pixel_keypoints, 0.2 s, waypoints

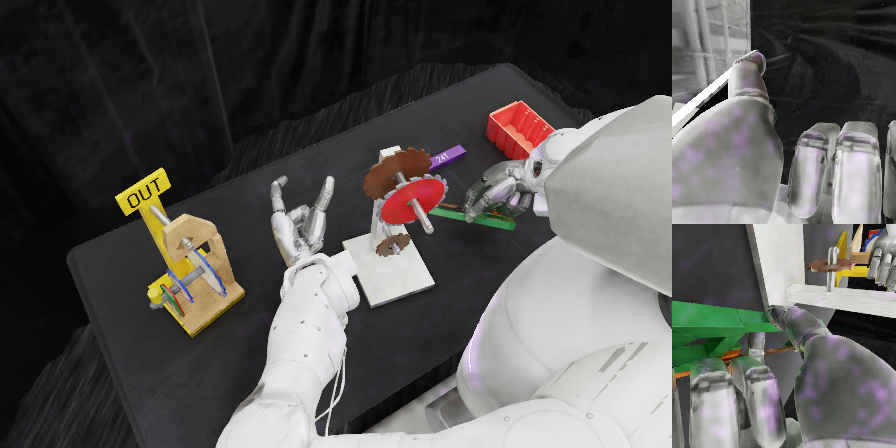R 264 -15 1057, -61 75 24, -12 21 -97, 12, tips -40 -85 194, -40 -103 195, -24 -78 98, -3 -82 92, 18 -87 80. L -43 -69 954, 40 -84 37, -76 -7 65, 95, tips -59 42 199, -60 154 197, -25 75 101, -5 78 96, 15 81 86. Camera 960, 1 -56 -83

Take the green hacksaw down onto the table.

R682439484641503500643509513t500500500
